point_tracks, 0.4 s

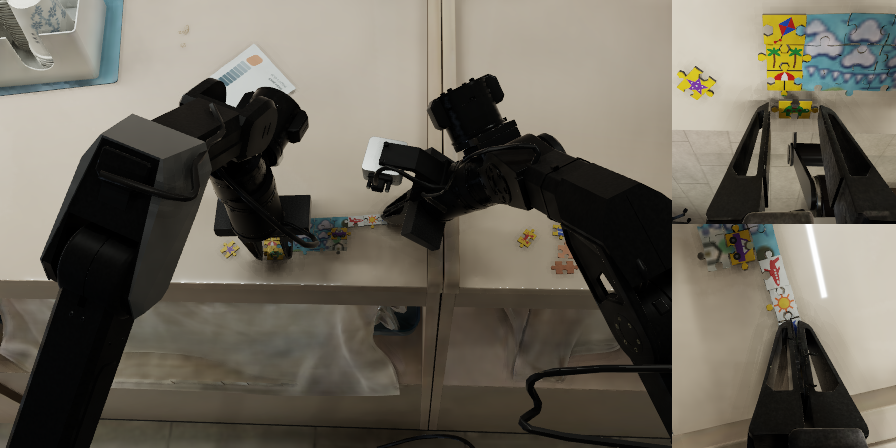R 67 -12 948, -55 21 81, 26 -88 41, 0. L -73 32 932, 9 53 85, 100 -2 -9, 27. Camera 862, -8 -44 -89
0: (459.7, 189.6, 0.851)
1: (389.8, 221.5, 0.944)
2: (393.7, 207.0, 0.952)
10: (256.4, 194.2, 0.831)
11: (293.6, 250.8, 0.930)
12: (254.5, 251.4, 0.935)

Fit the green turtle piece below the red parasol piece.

0: (460.6, 192.5, 0.854)
1: (390.7, 224.2, 0.946)
2: (394.6, 209.7, 0.955)
10: (251.5, 199.5, 0.837)
11: (287.0, 255.2, 0.937)
12: (252.0, 255.8, 0.940)
